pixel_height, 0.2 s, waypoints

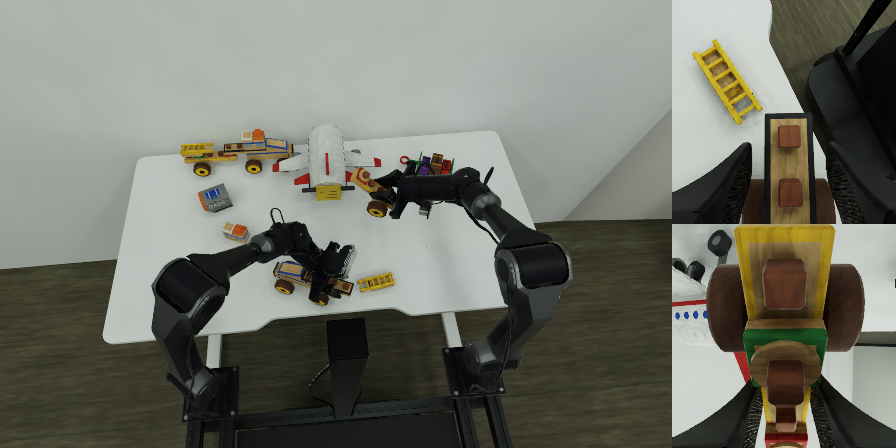R 96 794 553, -79 51 34, -33 10 -94, 31. L 2 917 353, 48 86 -17, -32 -1 -95, 49. Camera 1007, -1 87 50, 100 1 0

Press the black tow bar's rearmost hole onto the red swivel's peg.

R378189213500500500469 L339286087501499500496
